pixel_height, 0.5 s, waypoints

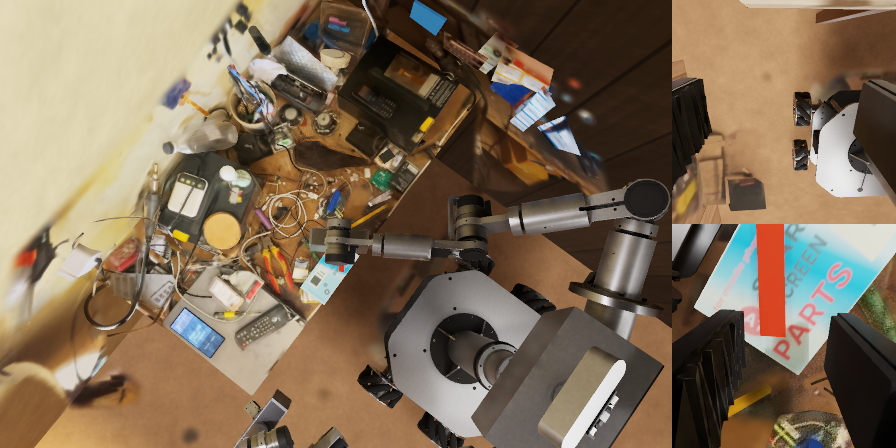R 7 1353 74, 0 99 -12, -100 1 5, 38. L -162 1281 -325, 2 100 2, 61 -3 79, 72. Camera 1424, 0 99 11, 100 0 0

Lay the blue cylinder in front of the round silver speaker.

R332210071516542511504 L271409144500500500500
